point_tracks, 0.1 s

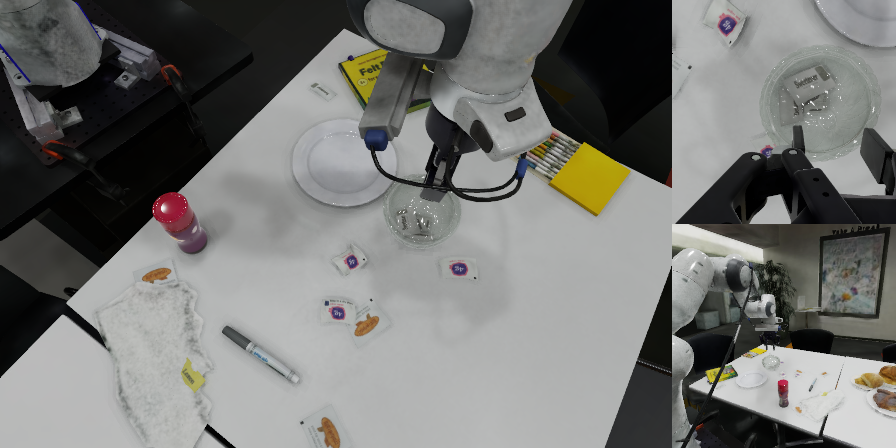R 137 -62 606, -3 43 90, 35 -84 41, 47. Camera 653, 1 -45 -89
0: (457.3, 125.9, 0.498)
1: (426.9, 199.7, 0.592)
2: (439.2, 161.8, 0.620)

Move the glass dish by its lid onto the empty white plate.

0: (450.1, 131.2, 0.512)
1: (424.0, 200.1, 0.608)
2: (434.8, 168.2, 0.632)
